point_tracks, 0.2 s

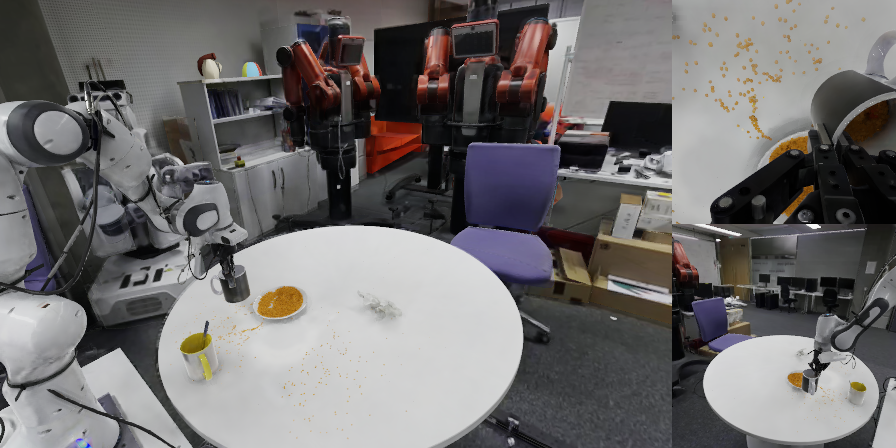R -335 190 1121, 8 91 42, -24 -39 89, 5. Camera 748, -7 -91 -41
0: (224.5, 250.4, 1.071)
1: (232.2, 285.0, 1.110)
2: (232.5, 280.8, 1.133)

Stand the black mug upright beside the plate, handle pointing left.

0: (226.9, 245.1, 1.120)
1: (233.2, 278.3, 1.159)
2: (234.8, 275.1, 1.178)
